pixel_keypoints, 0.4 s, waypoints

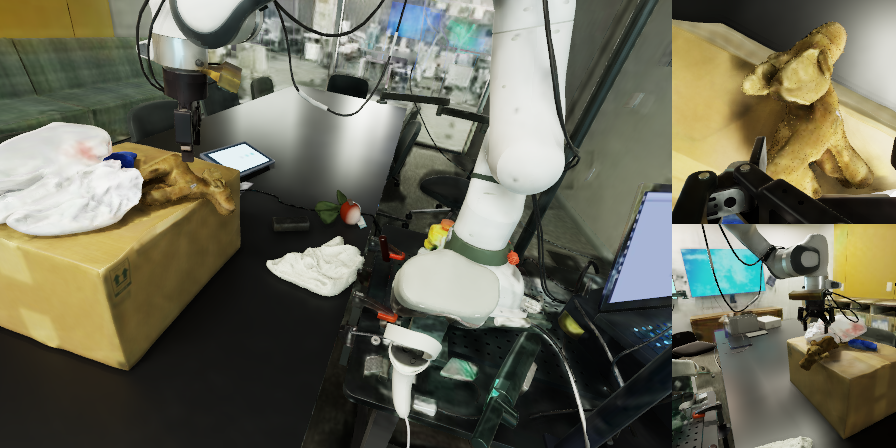R -299 -145 676, -16 83 53, 21 55 -81, 90. Camera 647, 16 -84 -52

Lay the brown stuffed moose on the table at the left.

R355362562361426553355460560
